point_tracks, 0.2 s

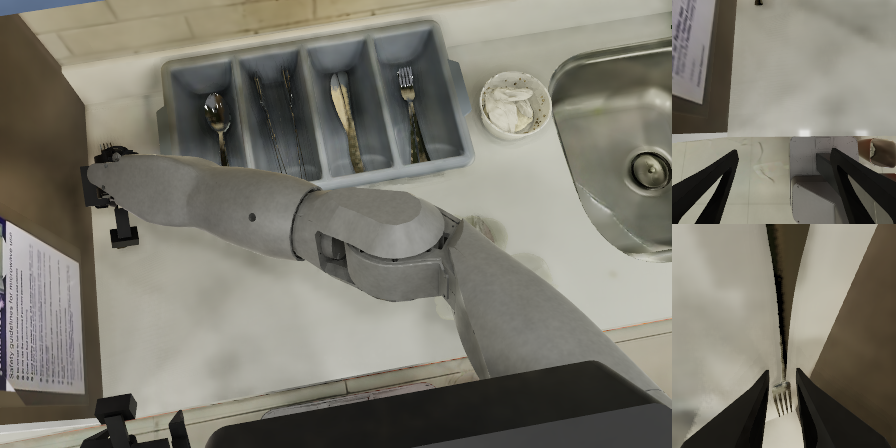R -393 -62 1036, -38 5 93, -92 13 -38, 27. L -268 287 834, -9 -30 95, 99 -16 4, 89. Camera 991, 0 -29 -96
0: (116.9, 181.1, 0.925)
1: (128.8, 187.8, 1.045)
2: (100.9, 190.6, 1.027)
10: (127.0, 485.9, 0.720)
11: (186.5, 418.3, 0.836)
12: (110.2, 431.5, 0.832)

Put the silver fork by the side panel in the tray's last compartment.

0: (116.9, 184.5, 0.927)
1: (128.3, 191.0, 1.047)
2: (100.4, 193.9, 1.029)
10: (127.0, 485.8, 0.720)
11: (186.6, 418.3, 0.836)
12: (110.2, 431.5, 0.832)
